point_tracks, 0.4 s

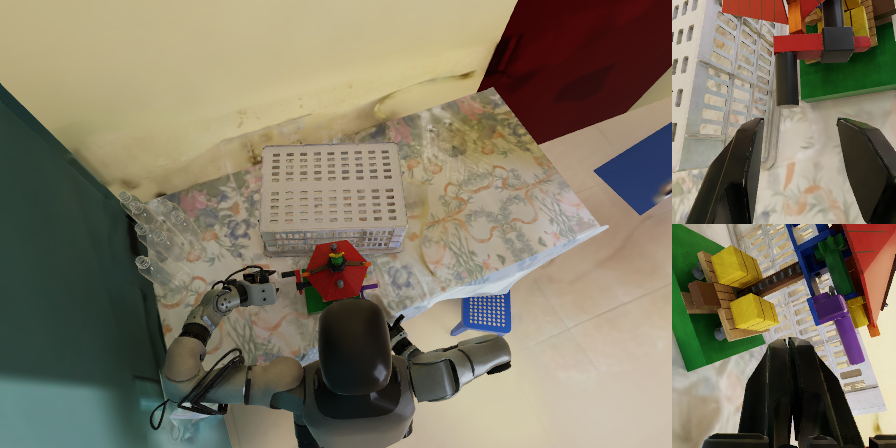R 93 234 1035, -62 -62 48, 30 -75 -59, 0. L -159 147 999, 60 -14 79, 11 99 10, 41. Camera 1163, 0 -43 -90
0: (402.8, 347.6, 0.977)
1: (369.8, 314.7, 1.041)
2: (372.4, 310.0, 1.029)
10: (236.1, 295.1, 0.905)
11: (275.3, 293.3, 1.002)
12: (272.3, 269.9, 0.996)

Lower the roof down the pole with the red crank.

0: (402.7, 347.8, 0.977)
1: (369.6, 314.9, 1.040)
2: (372.2, 310.2, 1.029)
10: (237.5, 291.5, 0.904)
11: (278.2, 289.8, 0.998)
12: (274.7, 266.7, 0.993)
